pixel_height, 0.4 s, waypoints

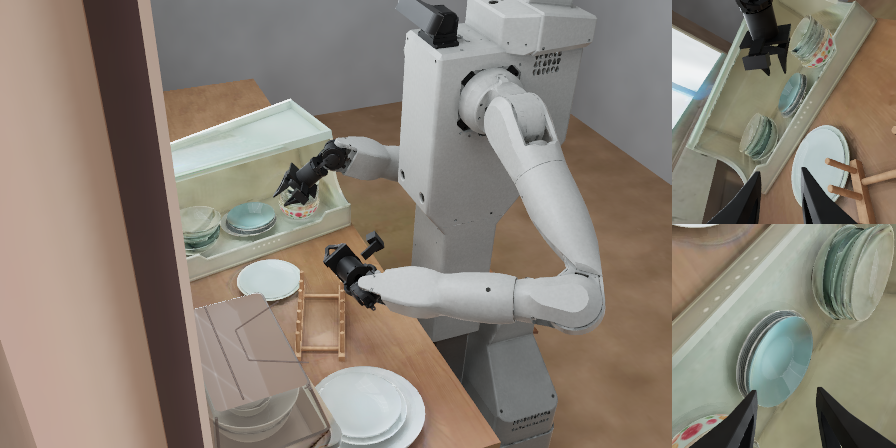R -154 1145 1803, -71 70 2, -70 -71 6, 39. L -8 1096 1481, -39 18 90, 55 84 7, 26. Camera 1299, 0 56 83, 100 0 0

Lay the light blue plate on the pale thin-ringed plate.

R283200150500499497501 L333252203500500500499
